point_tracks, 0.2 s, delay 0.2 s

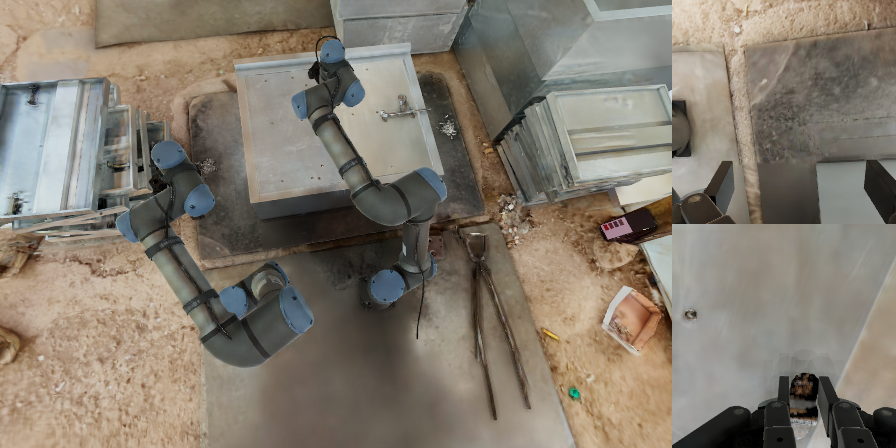R -31 -442 1246, -7 26 96, 86 -48 19, 22. L -453 -65 1068, -12 36 93, -10 -93 35, 86. Camera 1374, 5 -31 -95
0: (329.8, 92.3, 1.131)
1: (323.5, 114.5, 1.242)
2: (332.7, 110.1, 1.250)
10: (191.5, 188.4, 0.957)
11: (203.1, 190.7, 1.086)
12: (201.5, 219.3, 1.050)

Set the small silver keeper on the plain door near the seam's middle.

0: (329.4, 97.8, 1.158)
1: (325.7, 117.9, 1.272)
2: (330.0, 115.9, 1.276)
10: (191.5, 188.4, 0.957)
11: (203.1, 190.6, 1.086)
12: (201.5, 219.3, 1.050)
